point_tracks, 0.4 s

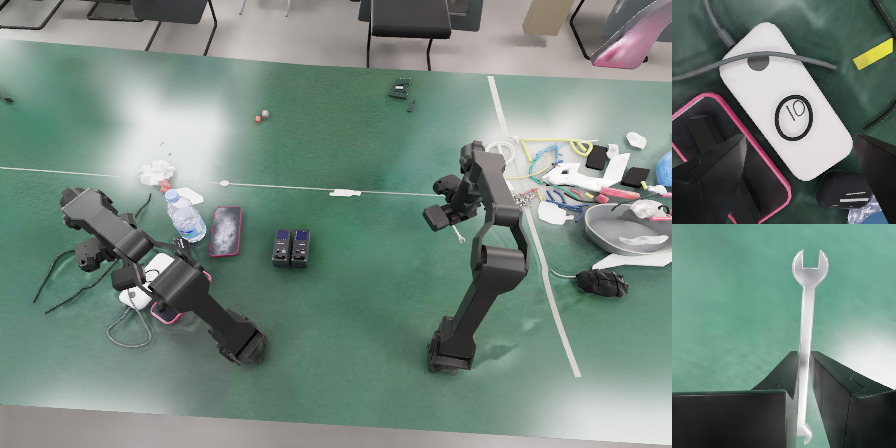R 314 -4 973, 0 49 87, 92 -35 20, 5. L -485 96 870, -14 53 83, -39 -80 45, 63. Camera 921, 1 -49 -87
0: (466.4, 197.6, 0.869)
1: (448.4, 224.0, 0.970)
2: (456.3, 220.8, 0.975)
10: (117.1, 238.8, 0.770)
11: (132.9, 249.4, 0.889)
12: (137.8, 278.5, 0.852)

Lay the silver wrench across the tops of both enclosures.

0: (454.2, 191.9, 0.872)
1: (438.8, 218.4, 0.975)
2: (444.8, 215.3, 0.980)
10: (117.1, 238.9, 0.770)
11: (132.9, 249.5, 0.889)
12: (137.8, 278.6, 0.852)
